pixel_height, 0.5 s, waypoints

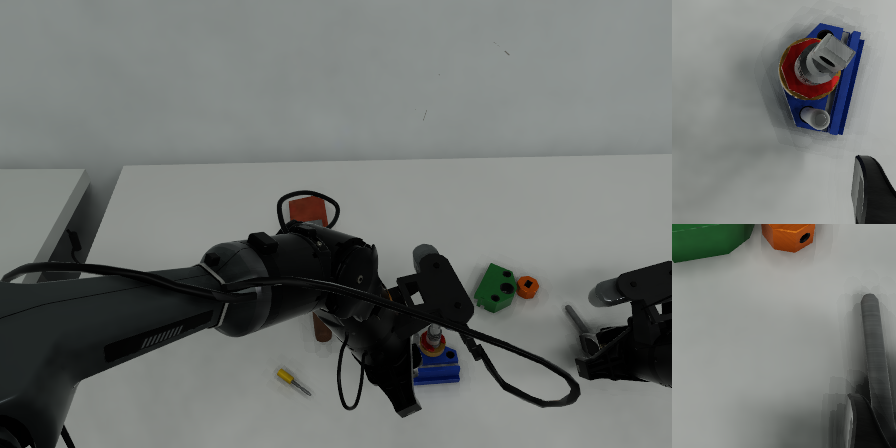R 292 566 310, -18 77 61, 96 0 27, 22. L 47 505 254, 34 94 10, 28 0 -96, 15. Camera 580, -4 74 67, 100 5 0

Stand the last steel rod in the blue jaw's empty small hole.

R594335014502500501501 L403365075500500500499
